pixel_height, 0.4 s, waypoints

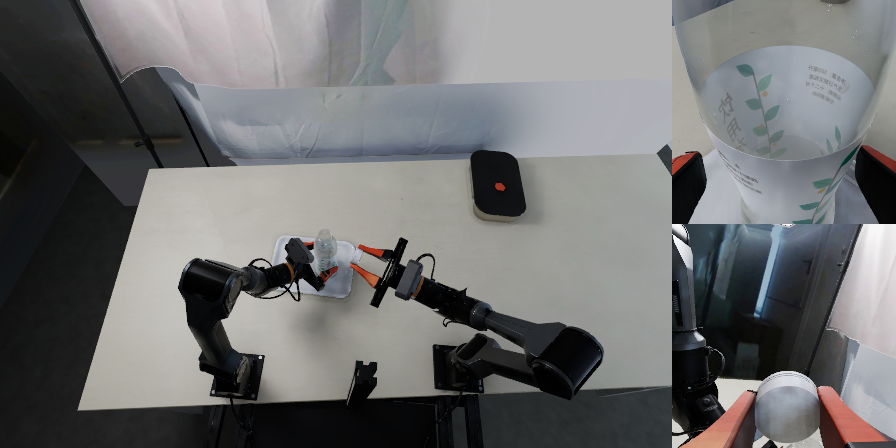R 53 722 343, -90 -16 41, 44 -30 85, 38. L -39 933 444, 72 42 55, 61 1 -80, 91. Camera 1020, 0 86 51, 100 0 0

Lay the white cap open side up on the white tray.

R361258297500500500462 L309264137488501486501
